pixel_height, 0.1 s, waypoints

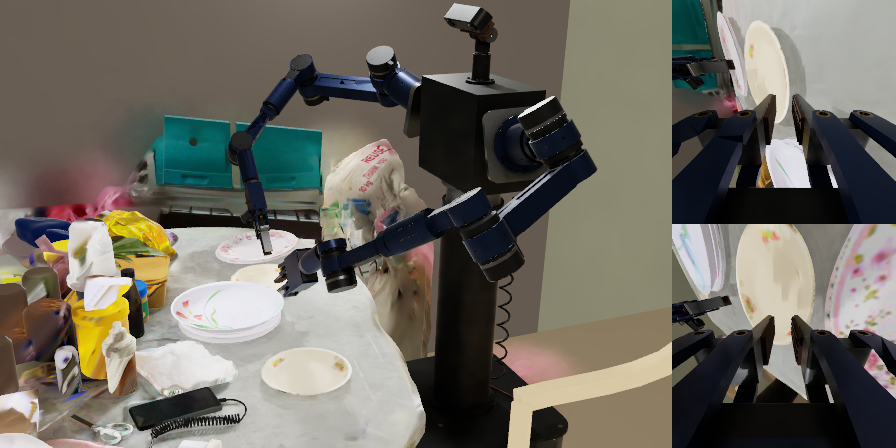R -185 782 1952, 25 74 -62, -17 66 73, 17. L -135 797 1745, -39 59 71, 20 80 -56, 17. Camera 851, 0 34 94, 100 0 0

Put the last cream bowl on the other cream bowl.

R267249067500500500501 L281286052500500500501
